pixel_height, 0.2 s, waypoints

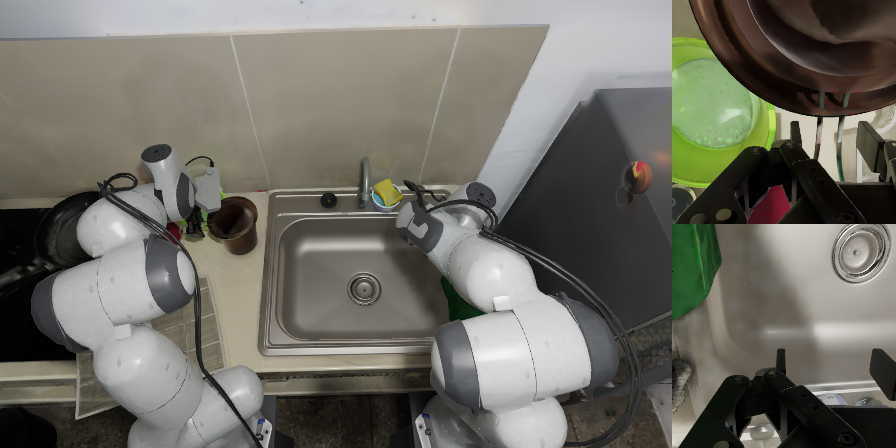R 243 1048 546, -17 97 19, -99 -16 -6, 68. L -414 1073 607, 1 100 -2, 18 -2 -98, 47. Camera 1208, -1 87 50, 100 1 0

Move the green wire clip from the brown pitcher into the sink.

R433237154500500502501 L201230122502500500499
